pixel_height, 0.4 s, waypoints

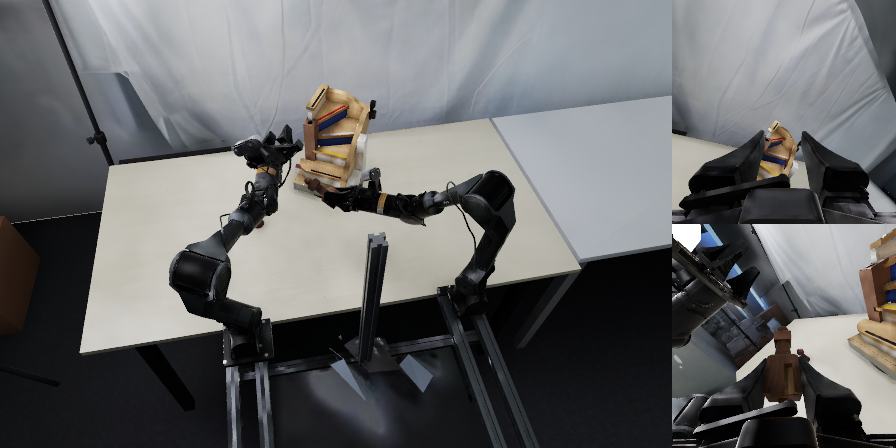R -9 920 843, -93 10 34, 35 49 80, 36. L -141 772 912, 14 -8 99, 83 -53 -16, 44. Camera 1146, 0 78 63, 100 0 0

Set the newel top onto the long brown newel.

R335172329466504544487 L298153407494531455501
